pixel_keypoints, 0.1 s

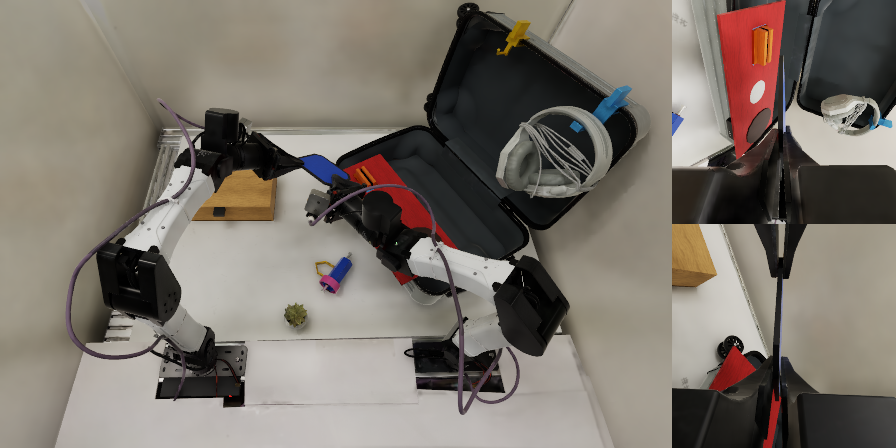R -6 -102 853, -65 -62 44, 36 -76 -55, 4. L -92 -144 855, 70 -18 70, 36 -76 -55, 4. Camera 950, 2 -52 -86

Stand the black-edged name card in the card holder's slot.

R533482500497439498498431502 L417413500463397494458420506
